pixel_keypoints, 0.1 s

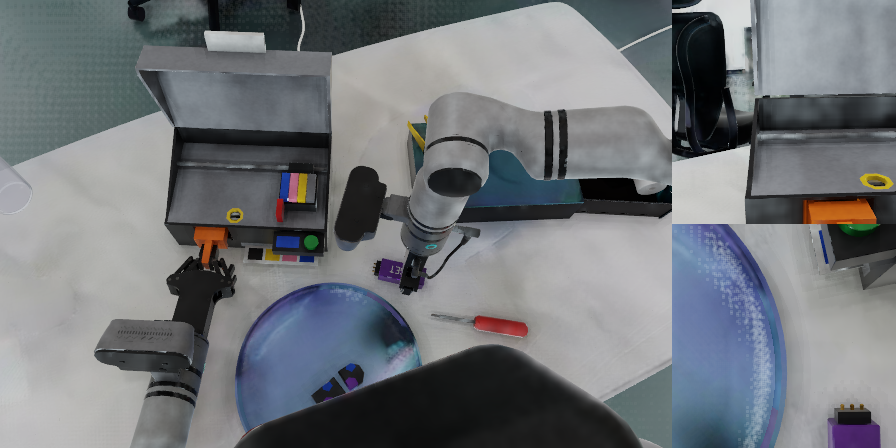R 107 73 745, -1 44 90, 24 -87 43, 28. L -180 43 715, 5 -75 66, 100 5 -2, 10. Camera 725, 0 -42 -91

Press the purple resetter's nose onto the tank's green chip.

R585525500570590504574558496 L355652502381540502368540502
